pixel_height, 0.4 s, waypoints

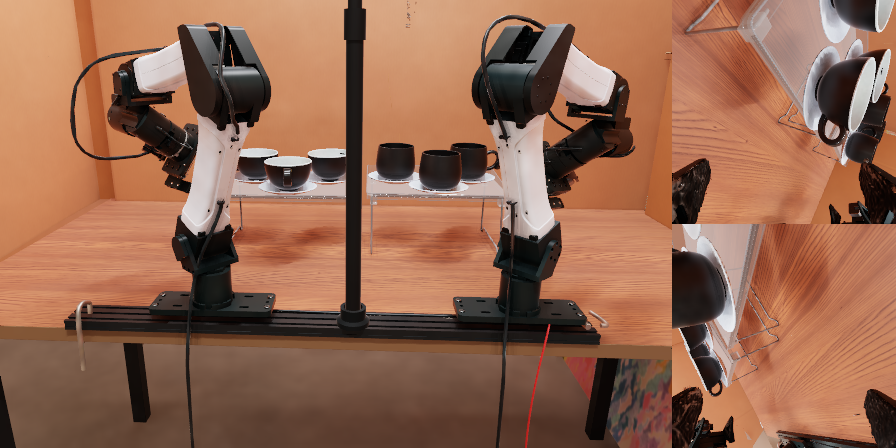R 336 248 996, -54 62 57, 32 78 -54, 95. L -233 225 1037, 54 60 59, 42 -80 44, 95. Camera 443, 0 31 95, 100 0 0

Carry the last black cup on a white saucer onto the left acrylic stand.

R514177216511501495501 L218174213500499497501
